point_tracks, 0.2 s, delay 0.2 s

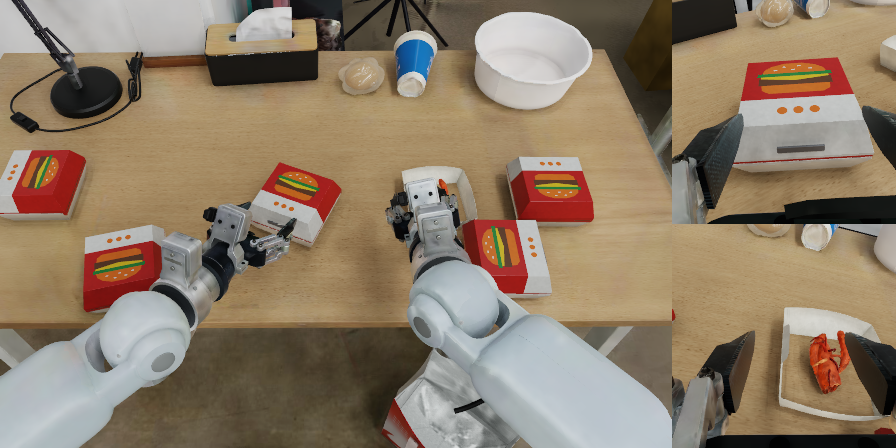R 129 -49 844, 0 -47 88, 97 -20 -11, 61. L -101 -18 824, 39 -49 78, 91 33 -25, 76. Camera 761, -1 -58 -82
0: (427.9, 229.3, 0.738)
1: (391.6, 198.5, 0.848)
2: (441.2, 188.0, 0.839)
10: (229.7, 253.3, 0.730)
11: (298.7, 223.0, 0.812)
12: (245.2, 203.0, 0.836)

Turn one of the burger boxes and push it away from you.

0: (427.9, 229.3, 0.738)
1: (392.0, 198.5, 0.848)
2: (440.9, 188.1, 0.840)
10: (235.4, 261.0, 0.756)
11: (300.5, 235.5, 0.844)
12: (248.7, 216.0, 0.867)
